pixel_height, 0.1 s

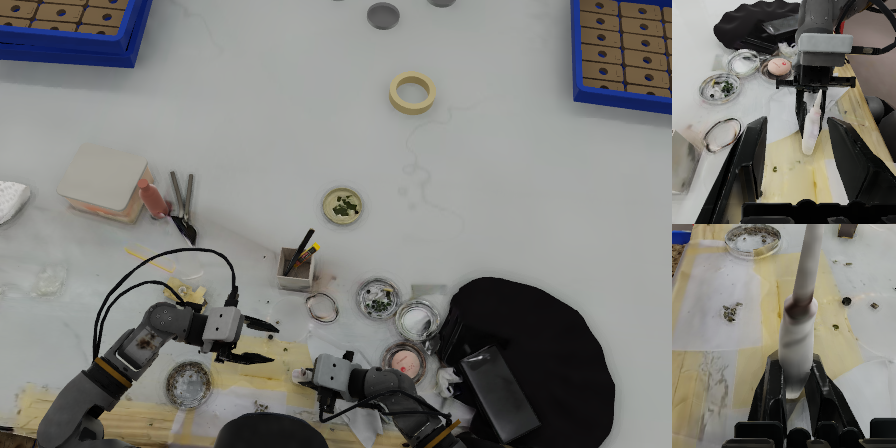R -32 999 161, -82 54 17, 20 0 98, 12. L -88 893 196, 92 37 -11, -12 0 -99, 41. Camera 1030, 2 91 42, 100 -2 0

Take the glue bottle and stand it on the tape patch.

R305378026499500500495 L269344137500500500501
